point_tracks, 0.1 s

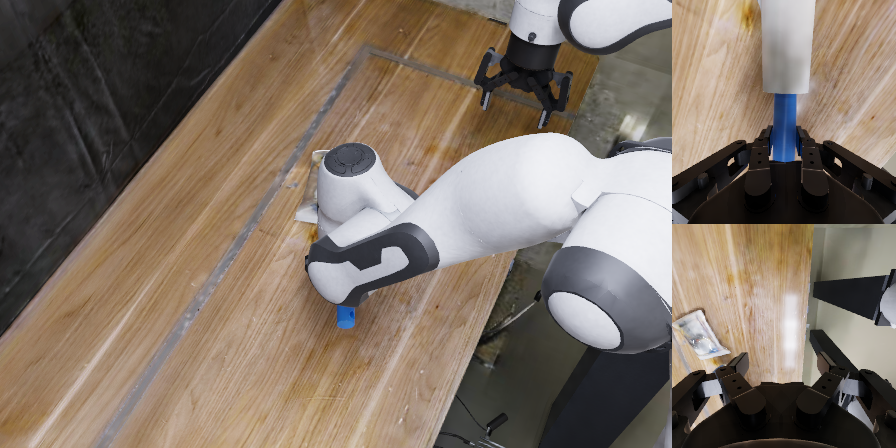R 289 -179 1215, -6 70 72, 90 36 -26, 85. L 16 106 1248, -1 59 81, 100 -1 1, 27. Camera 1158, 0 -58 -82
0: (532.4, 50.3, 1.129)
1: (483.1, 103.9, 1.229)
2: (545.1, 124.3, 1.201)
10: (346.7, 247.2, 1.151)
11: (359.6, 287.3, 1.249)
12: (331.3, 287.6, 1.248)

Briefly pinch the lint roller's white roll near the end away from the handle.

0: (509.5, 58.2, 1.144)
1: (461.1, 113.3, 1.237)
2: (522.3, 133.4, 1.210)
10: (351.6, 239.1, 1.136)
11: (356.3, 280.2, 1.234)
12: (344.2, 279.4, 1.235)
